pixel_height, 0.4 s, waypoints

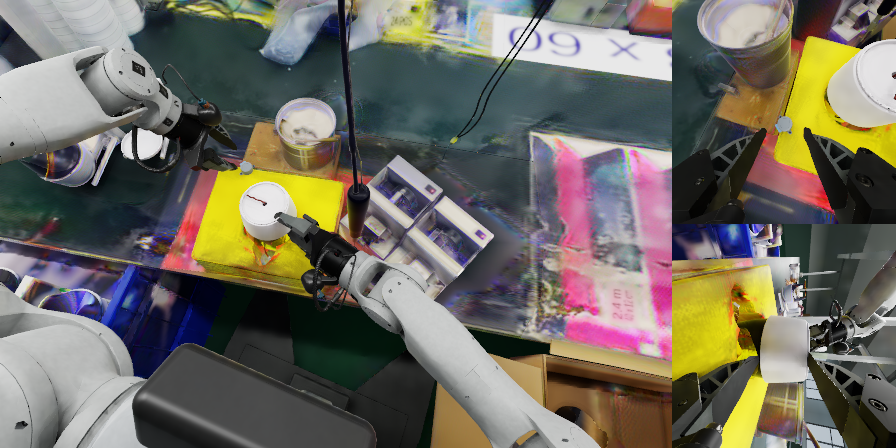R -101 678 275, -78 19 60, -15 -98 12, 65. L -219 676 432, 47 88 6, 13 -1 -99, 55. Camera 818, 0 93 38, 100 0 0

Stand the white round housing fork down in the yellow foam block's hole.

R285224140500500500517 L238160126500500500499
